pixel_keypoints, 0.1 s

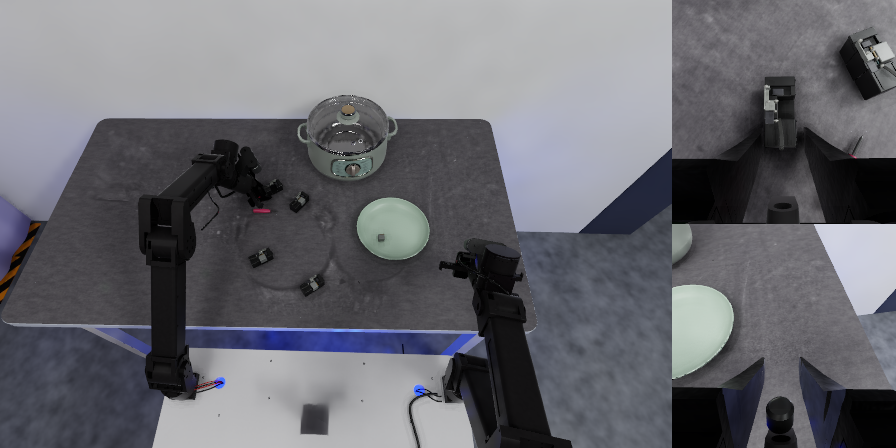R 323 80 886, 15 -31 94, 98 17 -11, 31. L -212 -93 1122, 49 19 85, 51 73 -46, 38. Camera 926, -1 -52 -86

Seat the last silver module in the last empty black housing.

R648585500624548500650553500 L398433488433462488422439491
